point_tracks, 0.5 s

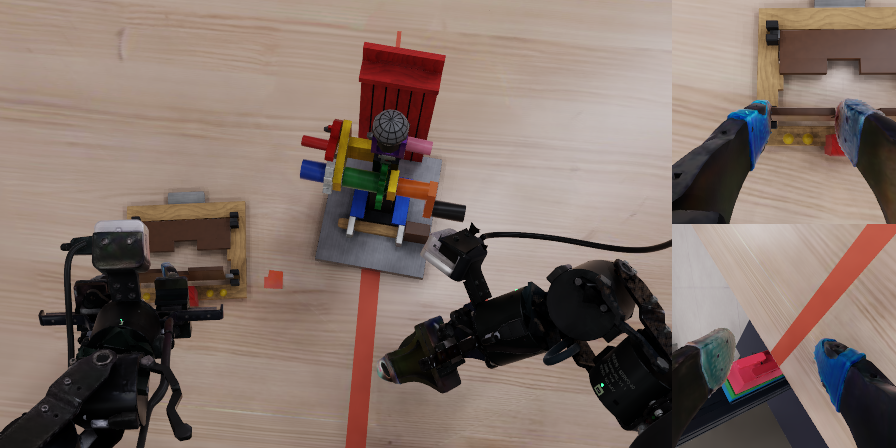R 61 129 826, -73 35 58, 58 -12 81, 44. L -190 49 885, -6 -43 90, 100 -4 5, 35. Camera 909, 0 -33 -94
0: (511.4, 325.6, 0.757)
1: (383.5, 371.8, 0.801)
2: (419.4, 354.5, 0.852)
10: (126.5, 339.0, 0.777)
11: (172.6, 272.0, 0.886)
12: (117.2, 274.4, 0.884)

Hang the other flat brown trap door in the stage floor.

0: (511.4, 325.9, 0.757)
1: (383.5, 372.1, 0.800)
2: (419.6, 354.7, 0.853)
10: (130.8, 338.0, 0.785)
11: (158.0, 275.5, 0.895)
12: (137.9, 276.4, 0.894)
